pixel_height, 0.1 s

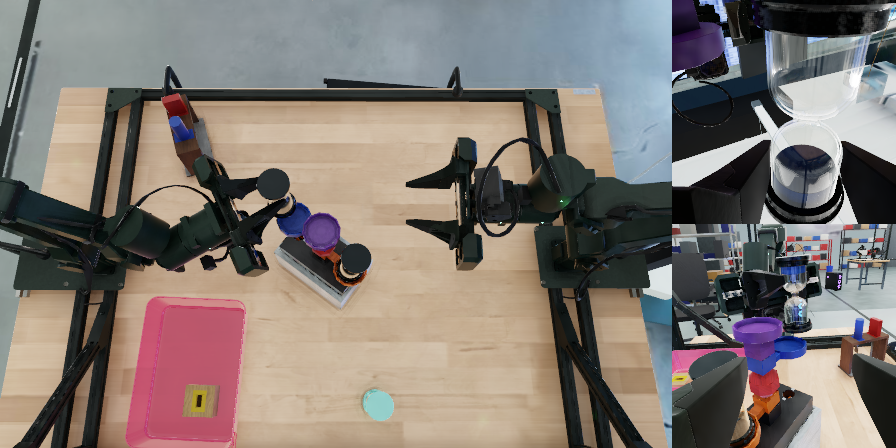R 110 650 242, -100 7 4, 4 0 100, 54. L -94 632 253, 87 -28 40, -43 -5 90, 35. Camera 932, -1 95 31, 100 1 0

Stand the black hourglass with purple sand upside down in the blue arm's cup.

R414203281500500500501 L276194298493504497465
